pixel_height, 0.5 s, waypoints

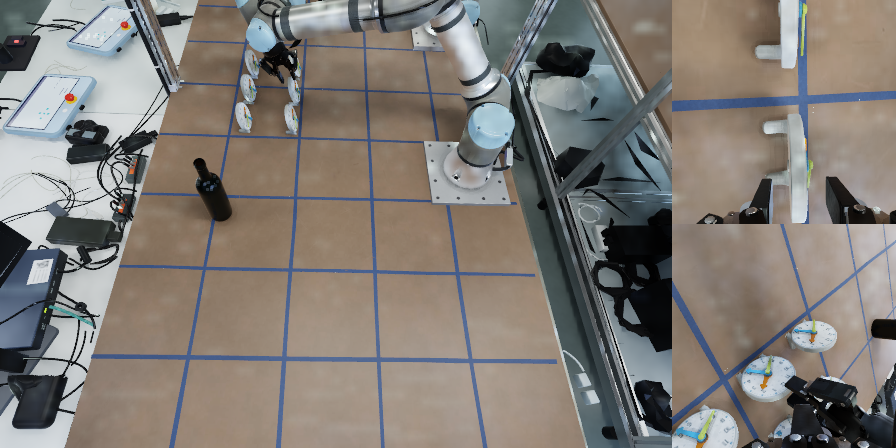R -20 779 1171, -31 71 -63, -31 -70 -64, 0. L -132 914 1071, 32 95 -1, 95 -32 -1, 40. Camera 1008, 3 88 48, 100 -4 0

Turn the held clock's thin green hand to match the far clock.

R321024228500500500501 L285069130
